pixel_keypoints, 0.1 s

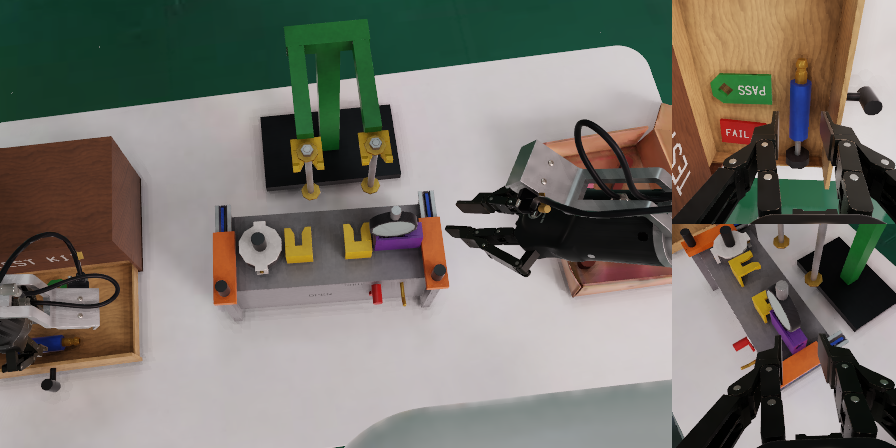R 147 -5 757, -64 -4 76, 42 -85 32, 29. L -409 152 892, -14 30 94, 12 95 -29, 34. Camera 980, 0 -34 -94

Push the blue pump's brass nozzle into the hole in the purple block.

R717498500616522499634464501 L177646504205695503206641502
